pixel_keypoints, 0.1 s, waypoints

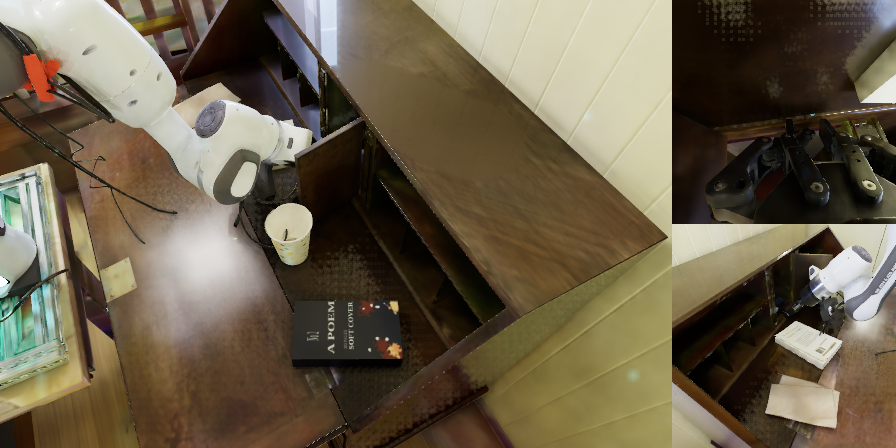R -15 -142 1014, 58 10 81, -41 -82 39, 34. Camera 778, 0 -55 -84

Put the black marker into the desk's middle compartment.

R452382491492417487485395489
